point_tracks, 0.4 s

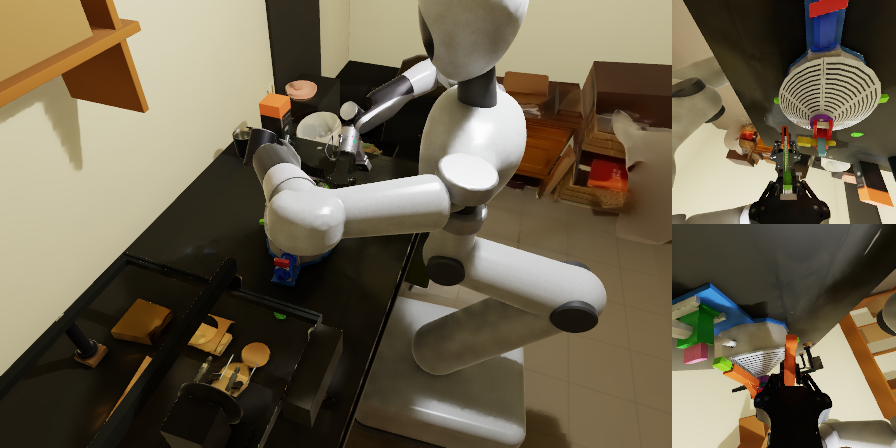R 6 -80 1309, -19 98 -8, 86 12 -49, 19. L -48 -124 1206, 48 18 86, -86 -12 50, 14. Camera 976, 0 -72 -69
0: (345.4, 158.2, 1.318)
1: (332.3, 196.5, 1.318)
2: (343.6, 197.8, 1.299)
10: (294.1, 165.9, 1.103)
11: (313.4, 178.3, 1.214)
12: (323.7, 179.2, 1.198)

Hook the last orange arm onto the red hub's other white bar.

0: (345.4, 158.0, 1.318)
1: (335.0, 196.7, 1.313)
2: (340.8, 197.4, 1.303)
10: (297.6, 169.4, 1.117)
11: (318.4, 181.9, 1.225)
12: (324.4, 182.5, 1.215)
